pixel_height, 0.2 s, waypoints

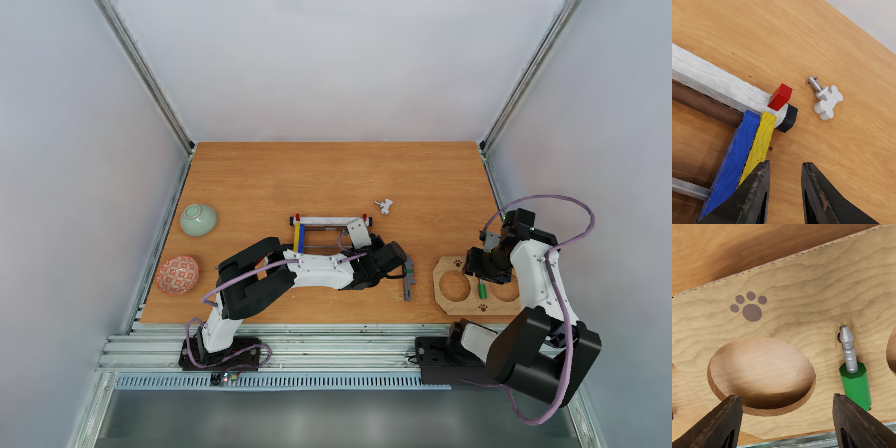R 372 760 294, -5 99 13, 95 8 -29, 48. L 92 772 414, 8 49 87, 86 -47 19, 19. Camera 858, 0 86 51, 100 0 0

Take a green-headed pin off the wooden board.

R483278104505483494501 L367236087500500500499
